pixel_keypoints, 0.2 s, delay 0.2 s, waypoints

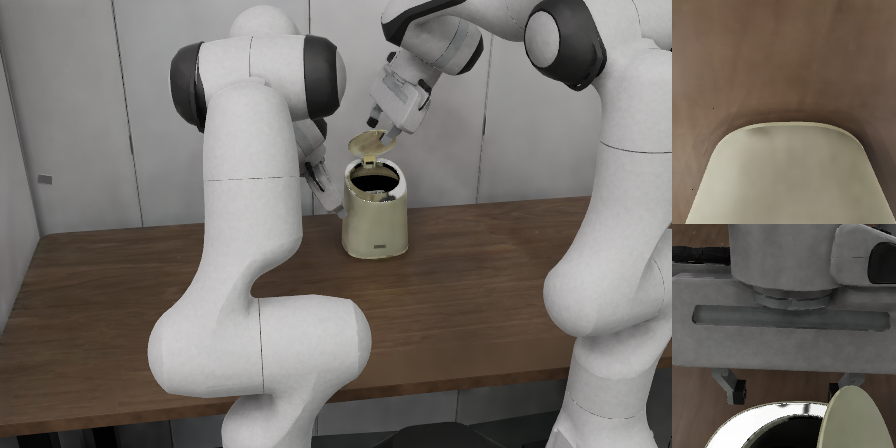R 83 -182 1454, -51 81 30, -24 -47 85, 78. L 1 -46 1512, 51 70 50, -20 -46 86, 78. Camera 782, 0 -88 -47

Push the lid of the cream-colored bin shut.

R581314488554409486540378490 L469400500496452498505481502
